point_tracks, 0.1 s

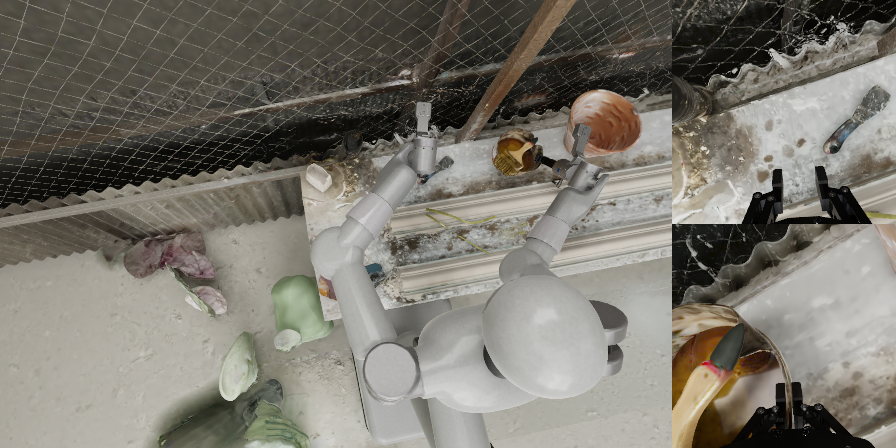R 717 -233 1385, -3 -39 92, 94 29 15, 5. L 238 -216 1241, 6 -18 98, 100 6 -5, 28. Camera 1357, 1 -27 -96
0: (558.6, 166.3, 1.275)
1: (536.7, 156.6, 1.383)
2: (542.9, 158.9, 1.387)
10: (417.1, 155.7, 1.123)
11: (419.4, 155.9, 1.239)
12: (403.9, 155.1, 1.242)

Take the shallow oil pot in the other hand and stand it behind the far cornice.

0: (561.5, 166.5, 1.282)
1: (540.6, 157.0, 1.392)
2: (545.4, 159.0, 1.395)
10: (417.1, 155.7, 1.123)
11: (419.6, 155.9, 1.239)
12: (403.7, 155.1, 1.242)
